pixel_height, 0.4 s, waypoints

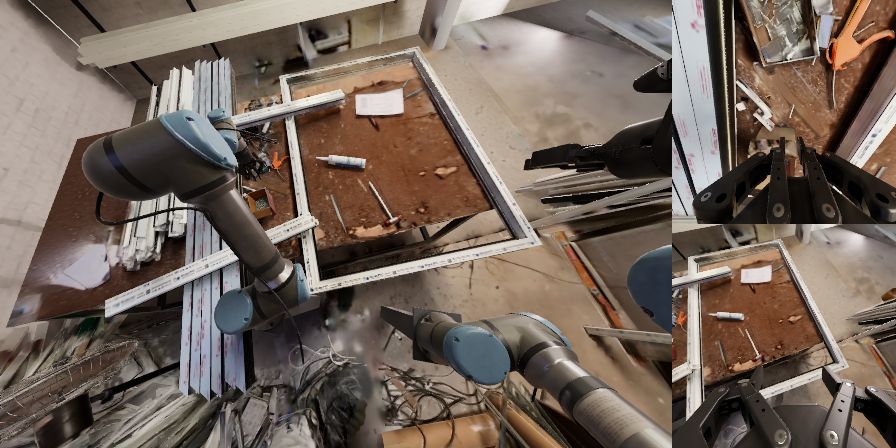R 401 337 240, 7 87 48, 99 -1 -12, 87. L -462 777 566, 7 98 -20, 91 3 42, 21. Camera 904, -7 93 36, 100 8 0

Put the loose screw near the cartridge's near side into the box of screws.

L264183061495529495499
